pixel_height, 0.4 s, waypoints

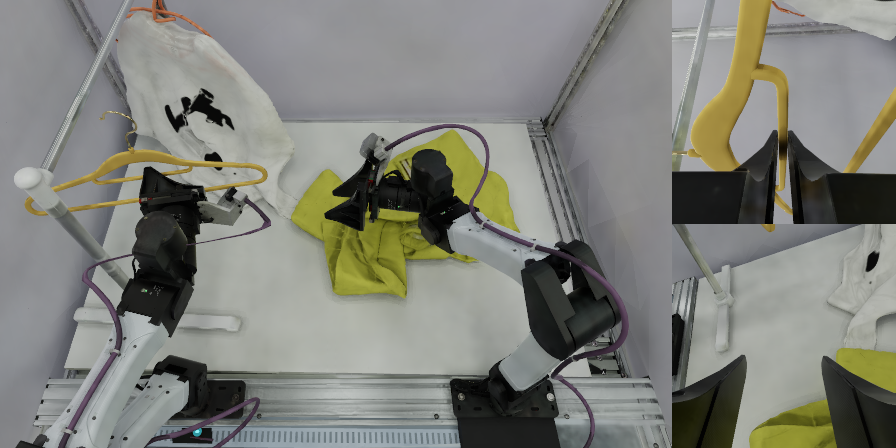R -8 731 485, -97 10 21, 22 22 95, 61. L -319 626 471, -20 0 98, -5 100 -1, 6. Camera 969, -1 86 51, 100 1 0

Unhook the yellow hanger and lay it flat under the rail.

R308197260524471507499 L176191297503520495494
